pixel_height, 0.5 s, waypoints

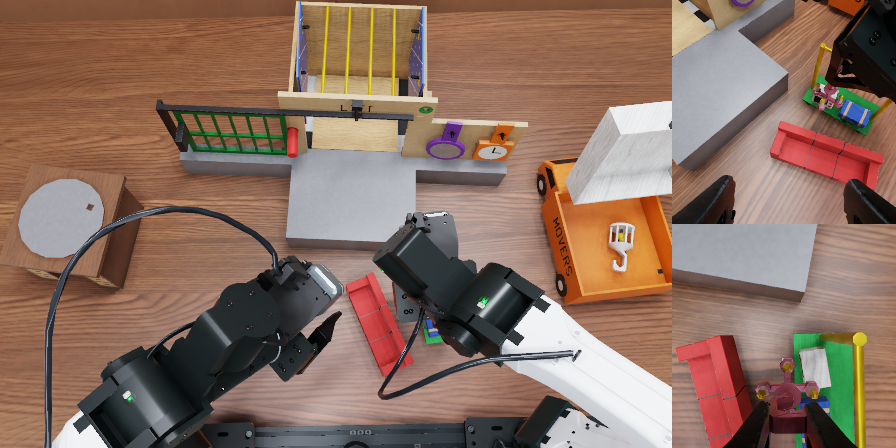R 115 761 185, -6 92 40, 99 0 14, 18. L -26 673 137, 57 64 51, 67 0 -74, 51. Camera 893, 0 94 33, 100 0 0

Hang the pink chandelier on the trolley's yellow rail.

R427278135502499500494 L317302221500500500499
